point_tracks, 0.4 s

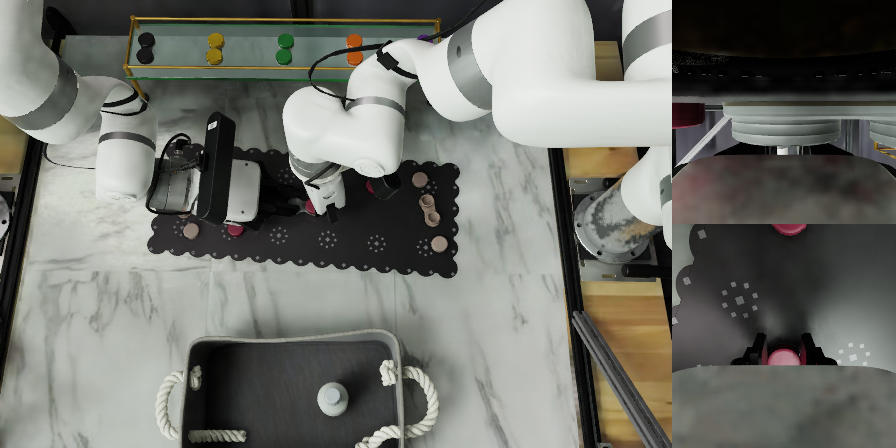R -27 -39 1030, 0 34 94, 39 87 -31, 28. L -76 -38 1027, 94 13 31, 2 -94 34, 22. Camera 978, -1 -34 -94
0: (317.8, 171.2, 0.917)
1: (314.4, 189.0, 1.038)
2: (325.2, 213.3, 1.023)
10: (219.4, 190.6, 0.989)
11: (291.5, 189.6, 1.034)
12: (290.4, 213.2, 1.020)

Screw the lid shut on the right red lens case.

0: (317.8, 176.2, 0.916)
1: (324.2, 195.7, 1.034)
2: (316.1, 215.4, 1.023)
10: (219.5, 190.8, 0.989)
11: (291.6, 191.4, 1.033)
12: (290.5, 211.7, 1.020)
